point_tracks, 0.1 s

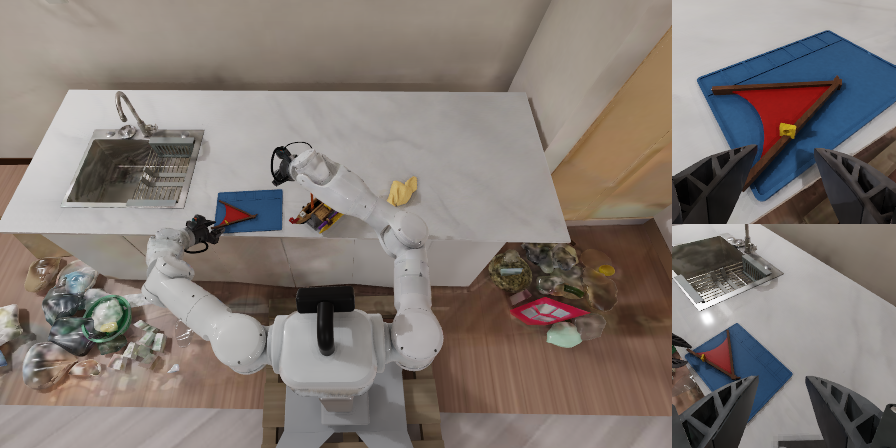R -186 -189 1263, -47 -15 87, 68 -68 25, 36. L -470 11 1493, 43 -25 87, 83 48 -27, 44. Camera 1351, -2 -48 -88
0: (294.2, 168.7, 1.158)
1: (274.7, 173.3, 1.255)
2: (286.8, 162.5, 1.270)
10: (195.1, 235.1, 1.388)
11: (223.9, 230.7, 1.484)
12: (211.8, 222.9, 1.501)

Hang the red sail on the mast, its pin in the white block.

0: (294.2, 168.7, 1.158)
1: (274.9, 173.2, 1.256)
2: (286.8, 162.5, 1.270)
10: (197.0, 236.0, 1.388)
11: (223.2, 229.3, 1.487)
12: (214.4, 224.3, 1.499)
